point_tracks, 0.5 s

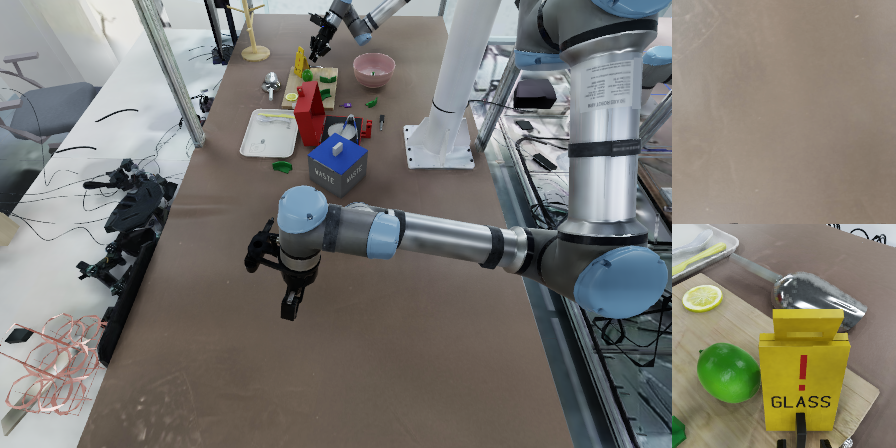R -114 -821 1742, -51 77 37, -61 -64 47, 26. L -85 165 781, -11 62 78, 24 -74 62, 87. Camera 1005, 0 -58 -81
0: (325.2, 34.9, 1.697)
1: (315.8, 60.4, 1.731)
2: (310.4, 56.5, 1.753)
10: (299.4, 270.2, 0.688)
11: (305.0, 277.8, 0.815)
12: (290.1, 320.0, 0.748)

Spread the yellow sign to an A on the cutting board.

0: (325.8, 33.9, 1.696)
1: (316.3, 59.4, 1.730)
2: (310.9, 55.6, 1.751)
